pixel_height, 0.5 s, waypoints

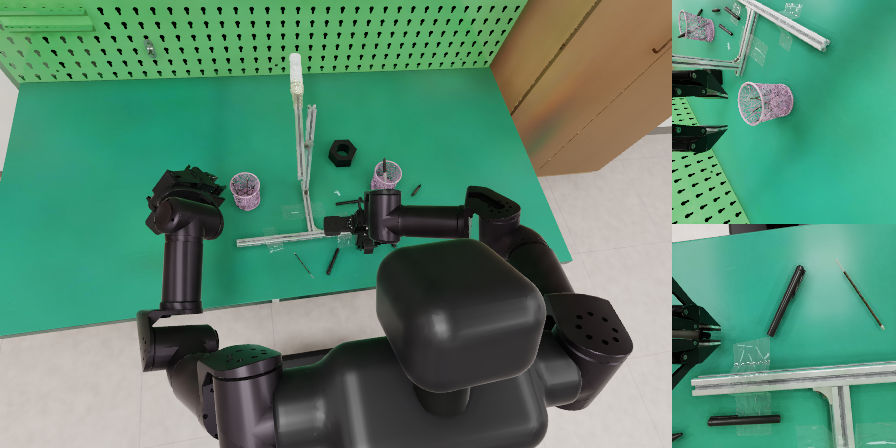R 208 1119 453, -1 100 2, -6 -2 100, 10. L -217 949 540, 30 79 54, -75 -16 64, 29. Camera 1154, 10 90 42, 99 -11 0

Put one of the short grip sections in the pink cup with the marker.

R371201133532552525490 L216185205500500500501
